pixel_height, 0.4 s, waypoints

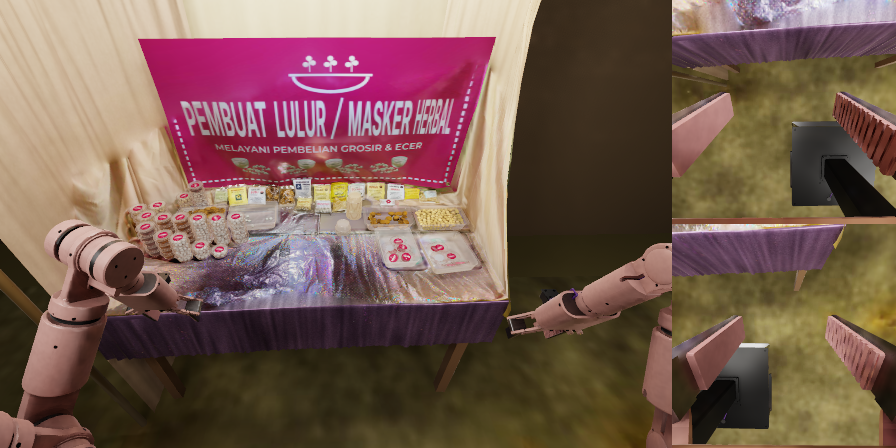R 396 591 368, 0 95 32, 100 0 0, 69. L -340 595 409, 1 95 31, 100 -1 -1, 81. Base. Camera 833, 0 63 77, 100 0 0

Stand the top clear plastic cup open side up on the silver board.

R528333242500500500499 L179317237500500500500 B520505497
